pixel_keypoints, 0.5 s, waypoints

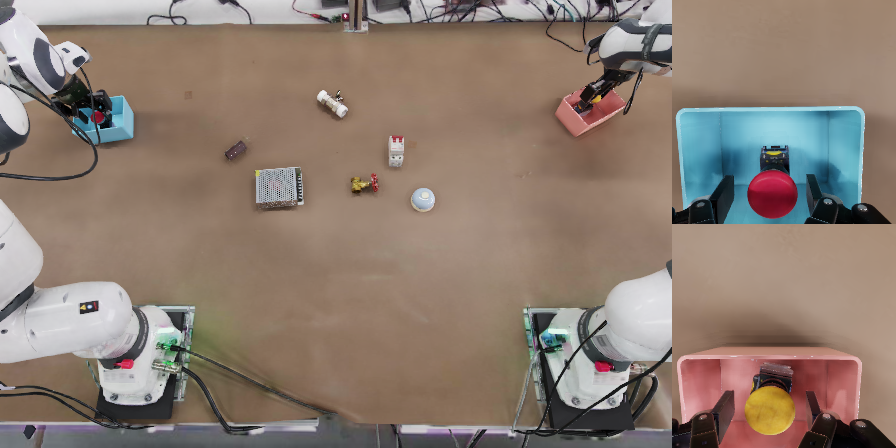R 723 -351 1134, 2 34 94, 88 -46 15, 61. L -673 -298 1138, 1 34 94, 99 -15 4, 60. Camera 1031, -2 -33 -94

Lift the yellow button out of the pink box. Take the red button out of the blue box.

R782269501748318504759309498 L238303501272341500258344501
